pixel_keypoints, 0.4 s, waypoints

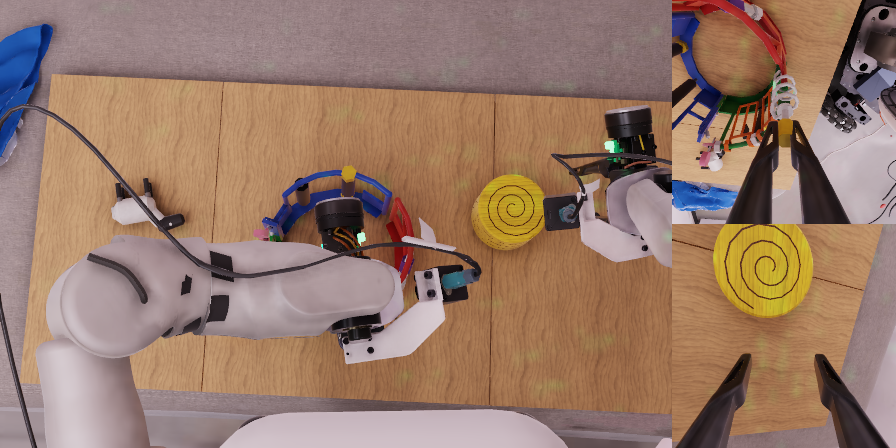R 243 -31 961, -36 -6 93, -13 -98 -12, 41. L 17 76 870, 0 17 99, 14 98 -17, 10. Camera 1058, 0 -18 -98

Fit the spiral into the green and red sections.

R817461500742502500735407500 L521606505520641506517608504
